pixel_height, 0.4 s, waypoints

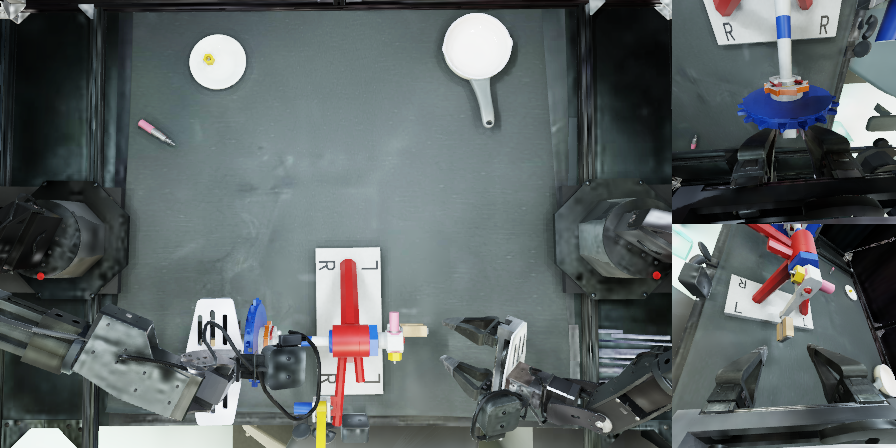R 164 730 -139, -77 58 26, -1 -43 90, 60. L -163 680 -131, -1 100 0, 2 0 -100, 28. Camera 832, -1 100 6, 100 1 0

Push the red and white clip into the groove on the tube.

R449343102500500500501 L236343153500500500472
